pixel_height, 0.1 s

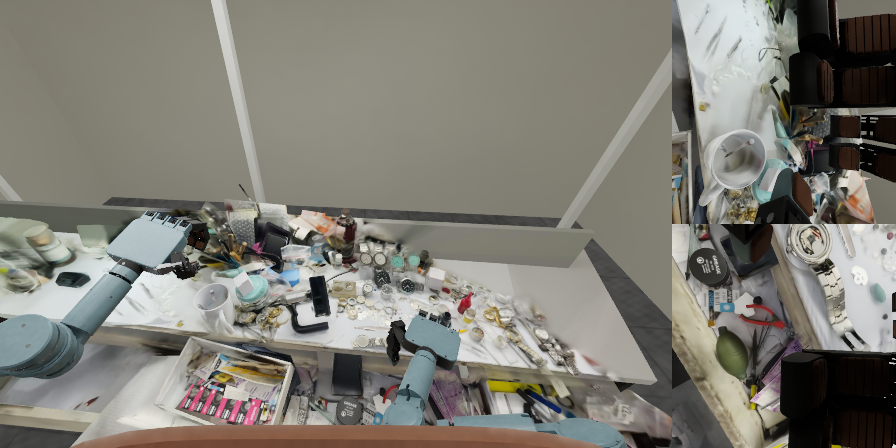R 185 687 342, -22 96 -16, -81 -27 -53, 128, tips -77 -48 122, -117 -191 103, -93 -204 98, -14 -81 61, 5 -92 52. L -328 456 452, -3 97 26, -10 -26 96, 35, tips -73 78 104, -74 121 111, -53 135 111, -12 83 62, 8 92 53. Base. Camera 704, 0 63 78, 100 1 0

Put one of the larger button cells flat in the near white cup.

R411351017500500500501t500500500i501501501m500501501r500500500l500500501 L196255249500500500501i500499500m500500500r500500500l500500500 B500500500
